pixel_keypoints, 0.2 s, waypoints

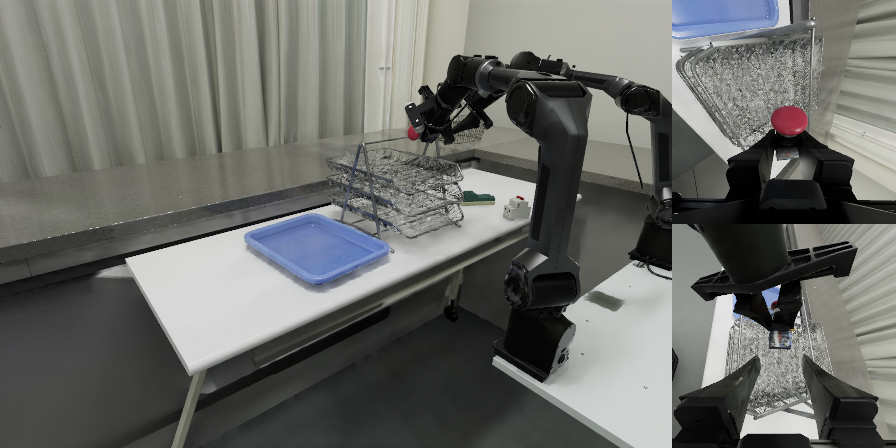R 287 -263 1018, -79 57 21, -44 -78 45, 53. L 221 -233 996, -21 36 91, -34 -90 28, 31. Camera 472, 0 -92 -39

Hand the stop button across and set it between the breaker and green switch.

R639320508606378505591346509 L608318500584354498590371502
